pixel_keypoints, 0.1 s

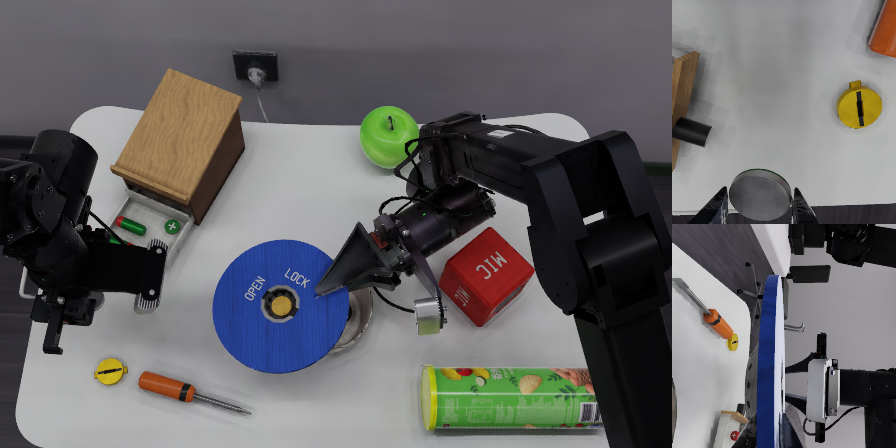R -9 67 787, -85 52 -11, -12 -39 -91, 8. L -278 81 828, -3 44 90, -6 90 -44, 29. Camera 865, 2 -43 -90

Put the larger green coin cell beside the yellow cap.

R585506500494598495491589505 L210563504244647507248598501
